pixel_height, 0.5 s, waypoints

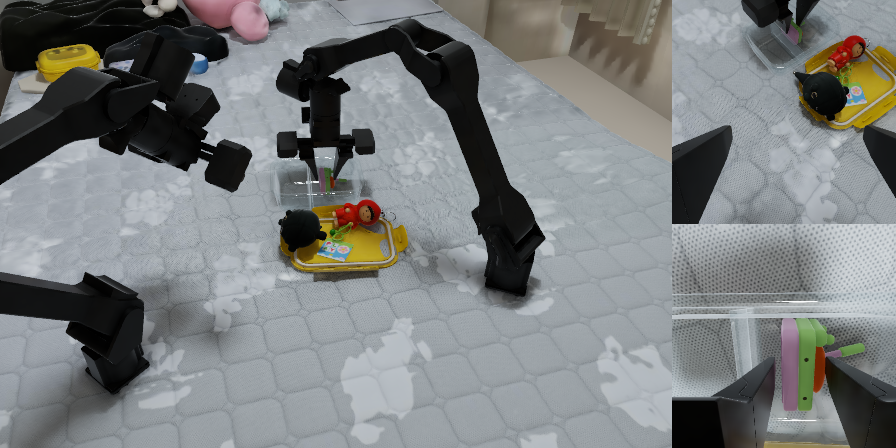R -20 641 962, -1 100 0, 100 1 9, 31. L -179 464 716, 34 74 58, 85 1 -52, 86. Camera 680, 0 62 78, 100 0 0

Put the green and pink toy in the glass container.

R326168056500499500494 L216167216500500501501
